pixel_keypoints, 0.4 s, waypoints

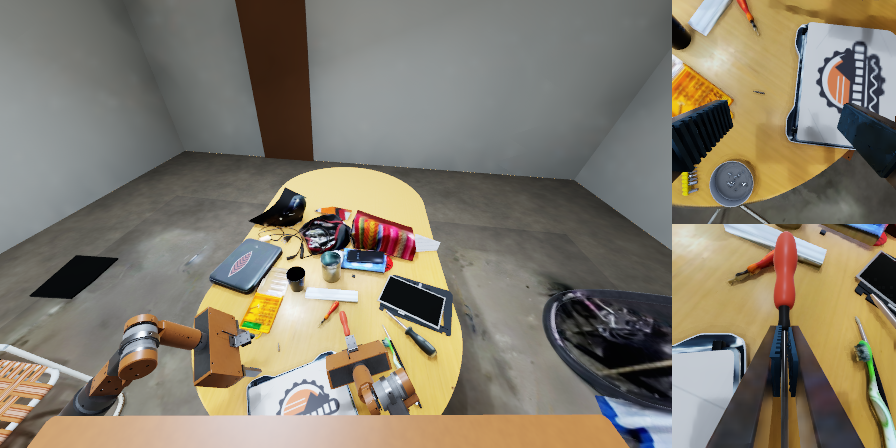R 47 383 714, -6 16 98, 96 -25 10, 5. L -226 347 611, 42 57 71, 43 57 -70, 88. Base. Camera 820, 1 -78 -63

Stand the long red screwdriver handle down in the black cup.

R511684526502663523507659522 L381680500420724500413666500
